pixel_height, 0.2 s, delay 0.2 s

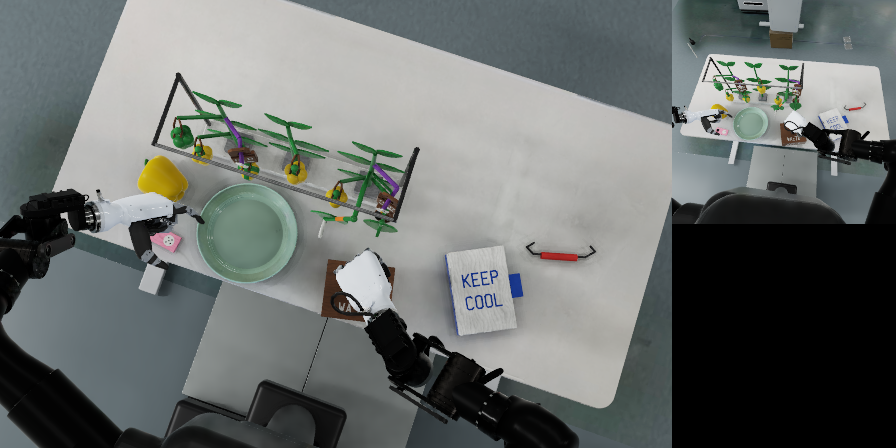R 42 1444 69, -15 99 -8, -49 -1 87, 53, tips -27 108 189, -31 181 207, -38 125 157, -59 130 148, -79 136 140. L -279 1394 149, 61 47 -64, 57 30 77, 93, tips 8 88 194, 4 212 193, 23 127 151, 45 133 146, 66 138 140. Camera 1560, 0 99 13, 100 0 0

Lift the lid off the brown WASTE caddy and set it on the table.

R358292094499500500494t500501500i500498500
